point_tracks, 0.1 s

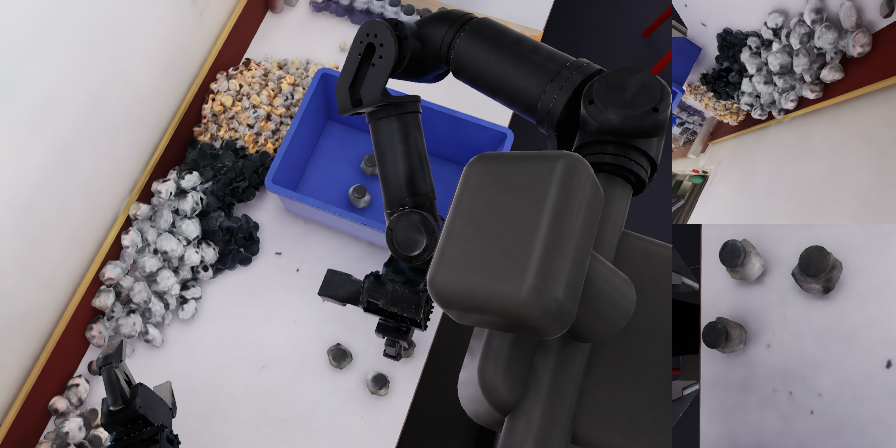R 117 191 1094, 15 42 90, 38 -86 34, 67. L -275 188 883, -19 -63 76, -37 -67 -65, 105. Camera 1195, 0 -36 -93
0: (398.9, 313.5, 0.987)
1: (394.5, 356.9, 1.079)
2: (411.5, 310.7, 1.109)
10: (137.1, 431.9, 0.792)
11: (114.4, 332.6, 0.842)
12: (165.2, 379.8, 0.923)

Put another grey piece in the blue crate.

0: (399.9, 321.4, 1.015)
1: (396.2, 362.7, 1.108)
2: (412.8, 317.3, 1.137)
10: (137.2, 431.8, 0.792)
11: (114.7, 332.5, 0.843)
12: (165.4, 379.8, 0.923)
